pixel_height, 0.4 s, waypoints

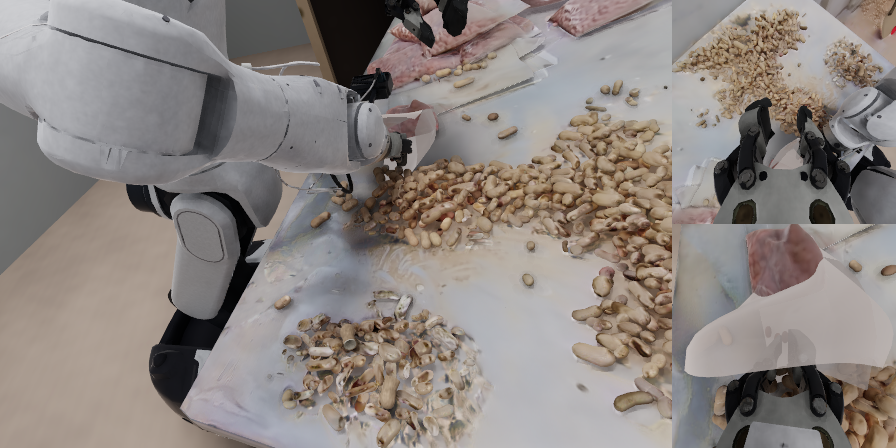R -26 451 670, 23 67 71, 95 0 -32, 8. L 77 220 569, 28 66 -69, -93 0 -38, 33. Camera 476, -21 65 73, 95 31 0

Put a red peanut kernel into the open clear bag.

R396152023500500500512 L444030256500500500501
